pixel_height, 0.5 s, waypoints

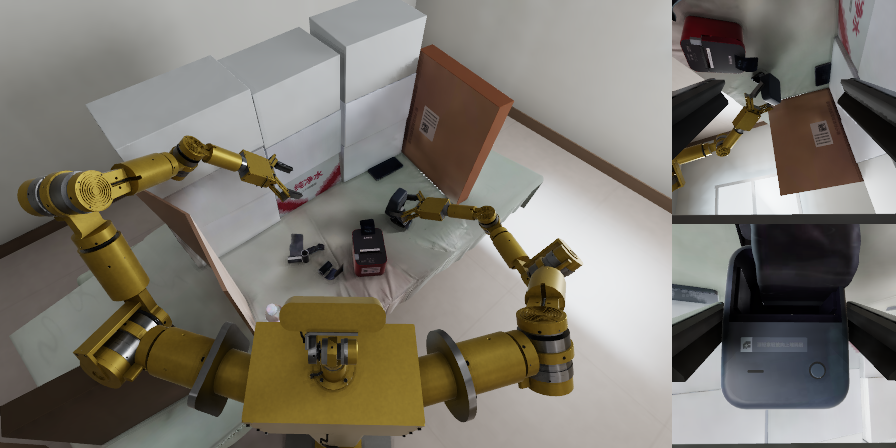R 232 1158 887, -71 50 50, -57 1 -82, 84. L -141 873 758, 57 75 34, -33 -17 93, 90. Camera 1255, -1 83 56, 100 1 0

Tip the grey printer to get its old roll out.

R397206093498502503459 L297184382500500500501
